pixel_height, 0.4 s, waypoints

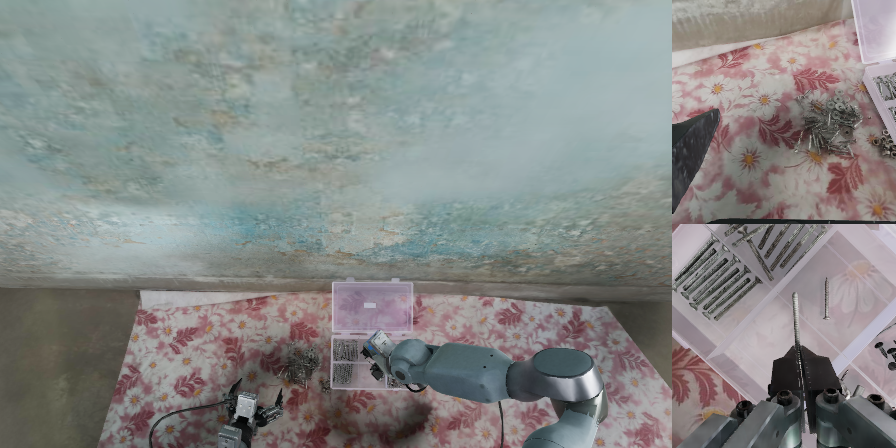R 126 1403 327, -19 96 18, 70 1 72, 3. L -169 1242 247, 18 56 81, 98 0 -22, 101. Camera 1469, 1 87 49, 100 -1 0

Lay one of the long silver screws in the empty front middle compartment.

R373374032499500500497
